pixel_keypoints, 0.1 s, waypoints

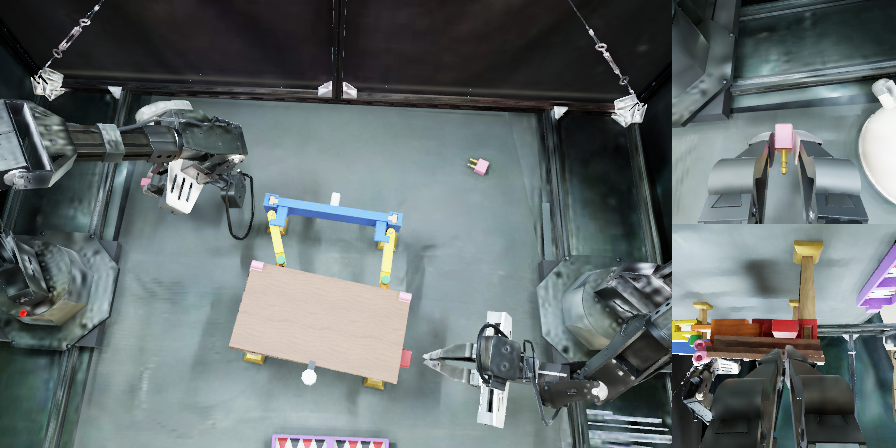R 140 201 766, -86 0 51, -20 92 -34, 0. L -325 -68 904, -75 25 61, 9 -88 47, 13. Camera 924, 1 -35 -94

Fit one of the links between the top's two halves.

R678721503595693501594714501 L371419541331438534328452542
